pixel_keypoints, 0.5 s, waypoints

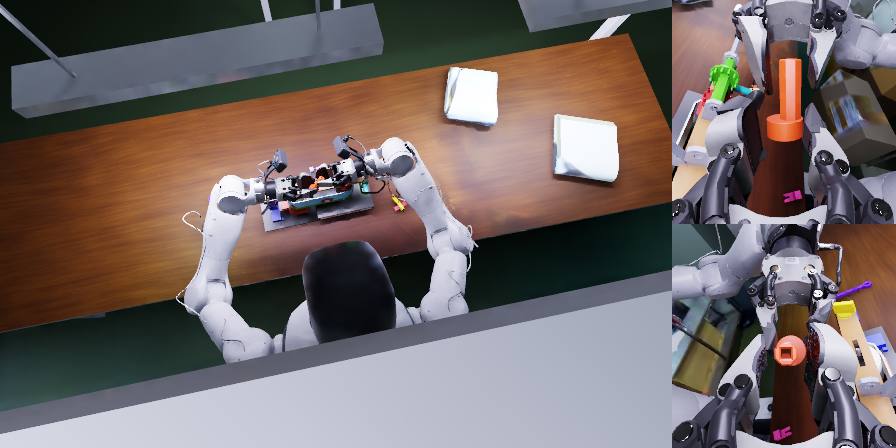R -50 -134 1167, -96 29 4, -19 -72 67, 31. L -72 -115 1188, 98 -11 15, 18 72 -67, 29. Camera 1425, -1 -23 -97

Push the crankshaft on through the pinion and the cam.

R529413499494441496490422502 L438450500478451504476439496
